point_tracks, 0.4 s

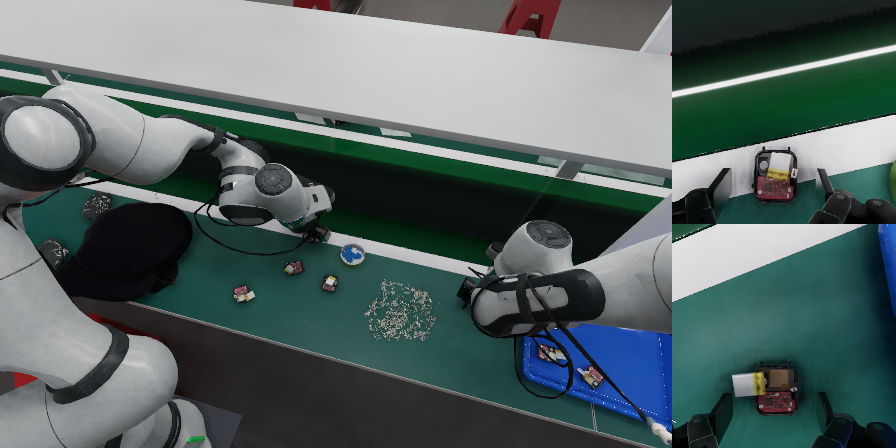R 351 220 893, 0 58 81, 82 47 -33, 73. L -73 26 1028, 14 32 94, 88 38 -26, 73. Camera 869, 0 -58 -81
0: (497.3, 292.9, 0.795)
1: (461.8, 303.7, 0.908)
2: (497.8, 324.7, 0.877)
10: (300.2, 219.4, 0.915)
11: (324.6, 239.9, 1.015)
12: (296.0, 227.0, 1.040)

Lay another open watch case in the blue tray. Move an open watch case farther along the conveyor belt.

0: (497.5, 294.0, 0.794)
1: (461.8, 304.6, 0.907)
2: (498.1, 325.9, 0.875)
10: (300.5, 219.3, 0.917)
11: (325.3, 240.0, 1.017)
12: (296.6, 227.1, 1.042)
